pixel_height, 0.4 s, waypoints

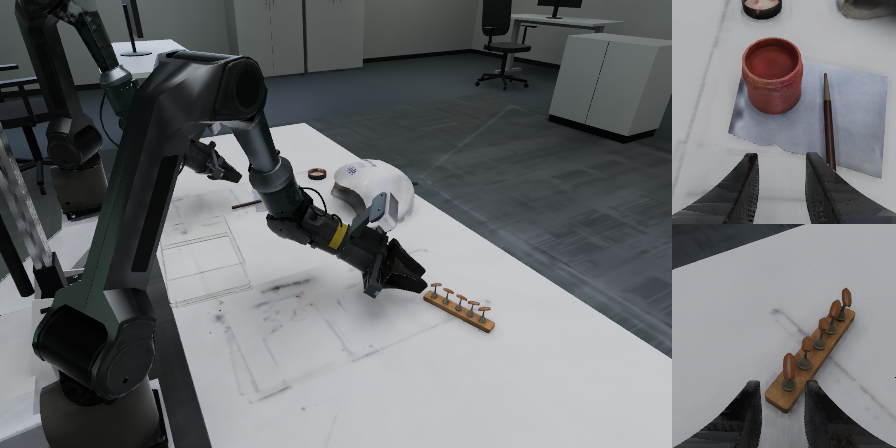R 126 416 550, 88 46 -13, -15 1 -99, 23. L -234 388 900, 66 63 41, 53 0 -85, 25. Camera 458, 0 50 87, 100 0 0

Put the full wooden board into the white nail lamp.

R418281028500516500523 L226155102503494498501
